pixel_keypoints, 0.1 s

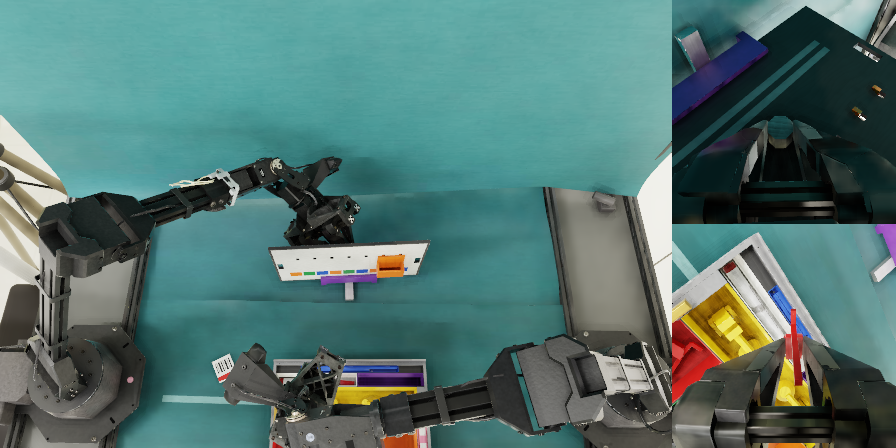R -39 254 889, 1 -4 100, 51 -86 -4, 11. L 21 53 994, 65 68 35, 69 -31 -66, 17. Camera 1031, -2 -42 -91

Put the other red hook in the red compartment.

R466804488470767489474751490 L468477503515542510507546498
